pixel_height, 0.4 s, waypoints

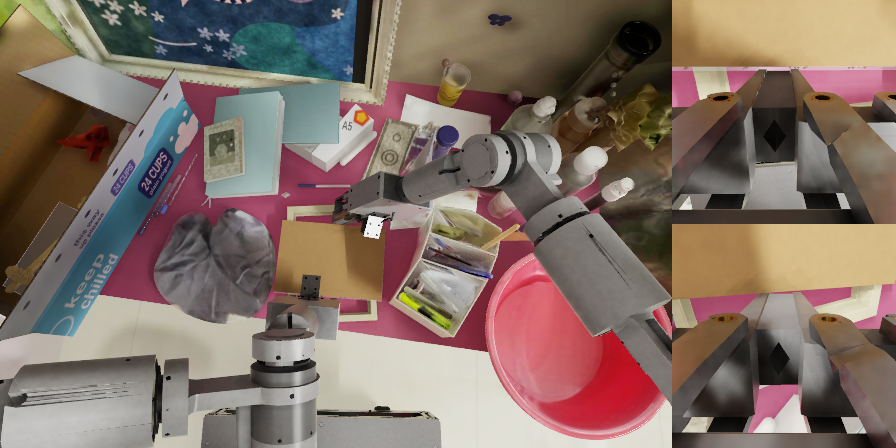R 2 737 223, -45 89 8, -89 -45 4, 0. L -44 741 68, 2 98 20, 100 -1 -8, 0. Camera 775, -1 96 27, 100 1 0

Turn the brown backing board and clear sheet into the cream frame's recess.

R342216037499501501500 L316305035499500499500
